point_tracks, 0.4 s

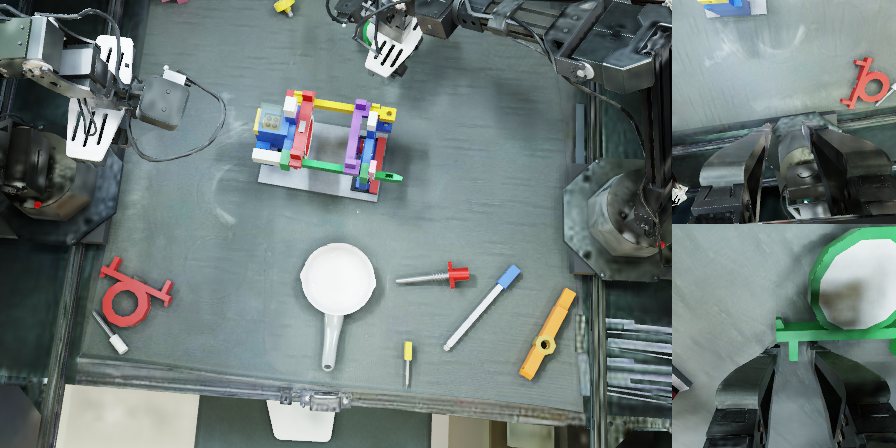R 106 -279 1107, -1 23 97, 51 -84 20, 22. L -266 -126 817, 11 23 97, -18 96 -20, 26. Camera 1031, 0 -23 -97
0: (403.2, 31.1, 0.990)
1: (389.7, 76.1, 1.103)
2: (401.5, 57.4, 1.111)
10: (86.7, 87.9, 0.701)
11: (128.0, 144.5, 0.812)
12: (136.7, 111.5, 0.822)

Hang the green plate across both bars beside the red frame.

0: (403.2, 31.5, 0.991)
1: (393.0, 71.6, 1.106)
2: (398.5, 62.7, 1.110)
10: (86.6, 87.9, 0.701)
11: (127.9, 144.8, 0.812)
12: (136.8, 111.4, 0.822)
